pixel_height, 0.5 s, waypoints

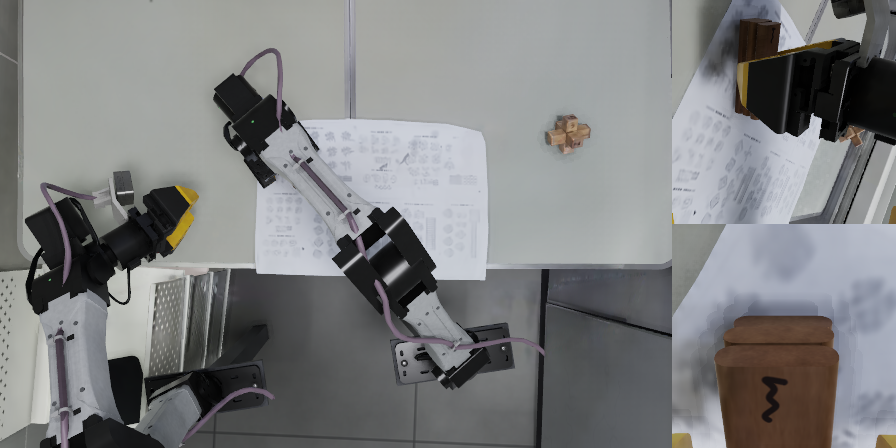R -92 959 154, 1 100 -2, 81 1 59, 57. L -231 850 60, 69 49 53, 33 -87 38, 72. Camera 990, 0 100 4, 100 0 0

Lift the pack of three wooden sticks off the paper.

R283159045511500508501 L187209139500500500501
